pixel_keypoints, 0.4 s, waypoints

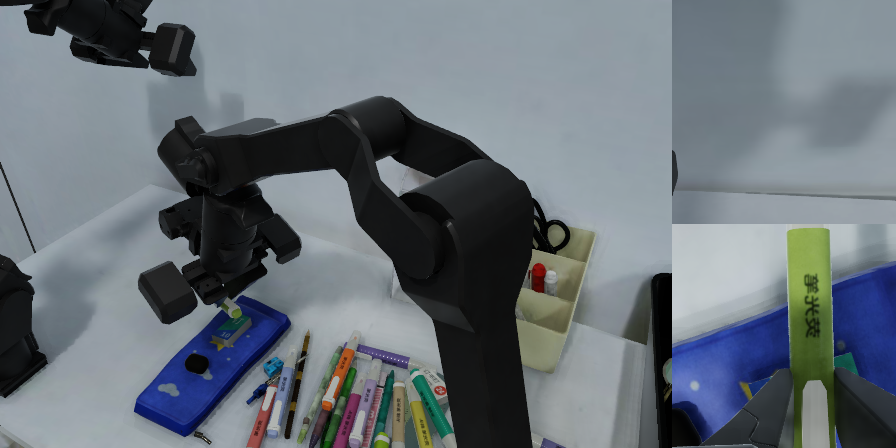R -143 92 671, -22 64 74, 74 -38 55, 10. L -249 -230 782, 36 14 92, 89 23 -39, 86. Camera 536, 0 -83 -56

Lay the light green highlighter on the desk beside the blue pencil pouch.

R300577478293669479310654476 L269207500359272500304259500
